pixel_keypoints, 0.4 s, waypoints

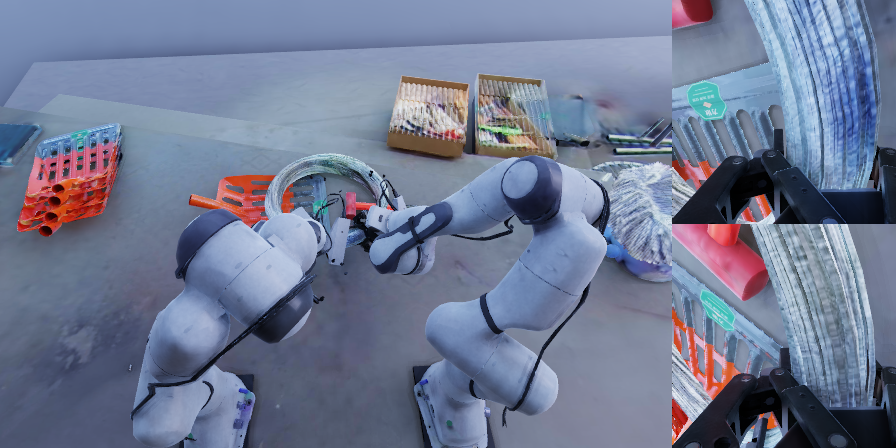R 63 36 1238, -54 13 83, 34 94 8, 53. L -74 54 1217, -2 8 100, -19 98 -8, 55. Camera 1093, -2 -56 -83

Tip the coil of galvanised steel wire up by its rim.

R543498482517498484521512482 L473509475476520479478503476
